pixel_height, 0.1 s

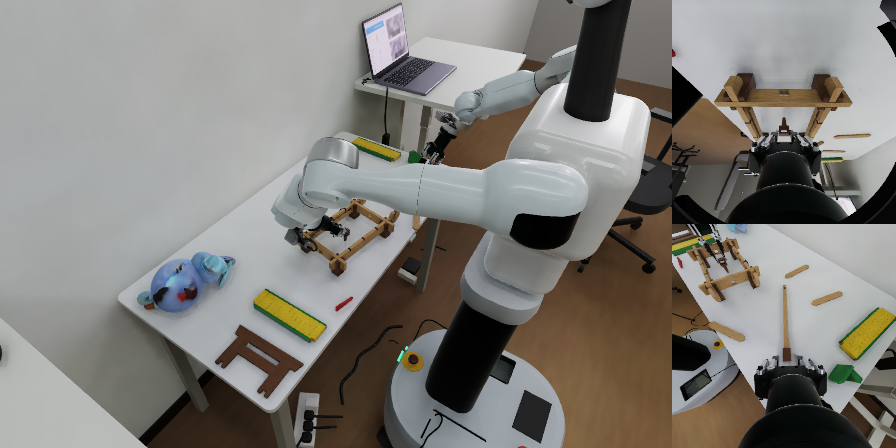R 322 915 1307, -47 87 -13, -27 0 96, 40. L 24 902 966, 49 71 51, -72 0 70, 25. Camera 962, 0 67 74, 100 0 0

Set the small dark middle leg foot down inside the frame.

R420172049500500500501 L344230061500500500475
